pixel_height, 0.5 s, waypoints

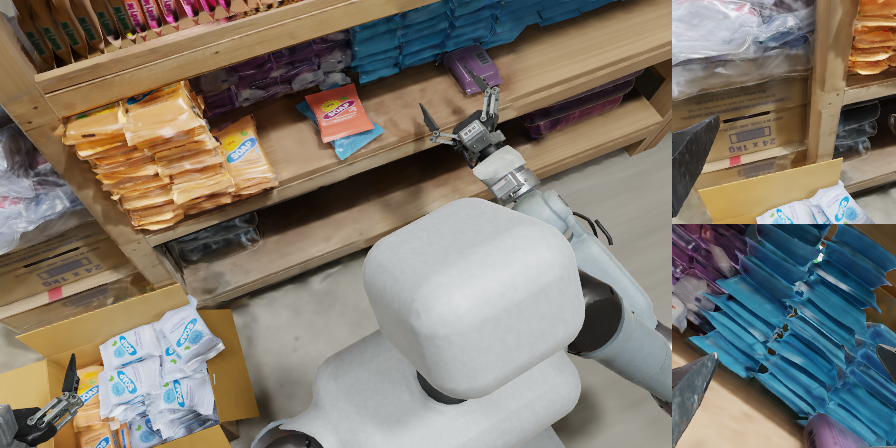R 192 795 675, -53 -20 83, 72 -62 31, 100. L -414 772 177, -11 26 96, 99 2 11, 101. Camera 1458, 0 90 44, 100 0 0

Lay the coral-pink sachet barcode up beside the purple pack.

R418088662477493549501
